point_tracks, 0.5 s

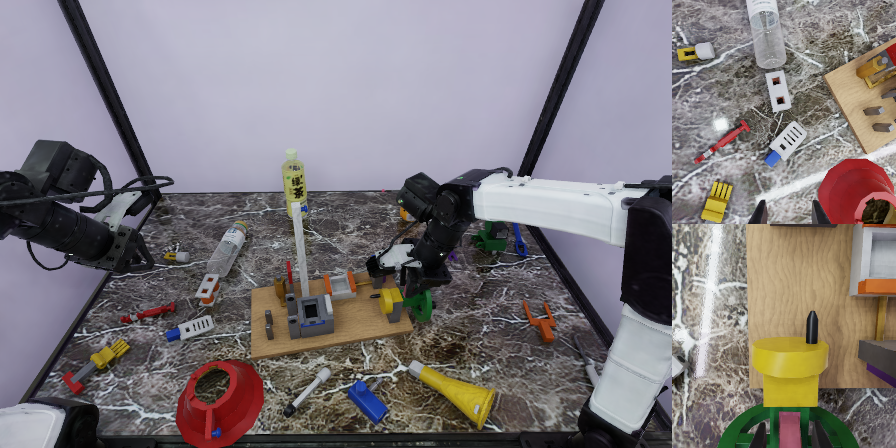R 144 126 690, -27 74 62, -17 -67 72, 25. L -333 65 593, 24 39 89, 95 11 -30, 26. Camera 653, -1 -76 -65
0: (435.5, 245.2, 0.615)
1: (412.1, 296.7, 0.673)
2: (404.9, 278.5, 0.706)
10: (78.7, 236.5, 0.486)
11: (152.2, 263.8, 0.586)
12: (131.2, 260.1, 0.600)

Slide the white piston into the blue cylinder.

0: (444.4, 230.0, 0.594)
1: (419.4, 284.6, 0.652)
2: (411.7, 266.3, 0.685)
10: (78.7, 236.6, 0.486)
11: (152.1, 263.8, 0.586)
12: (131.2, 260.1, 0.600)
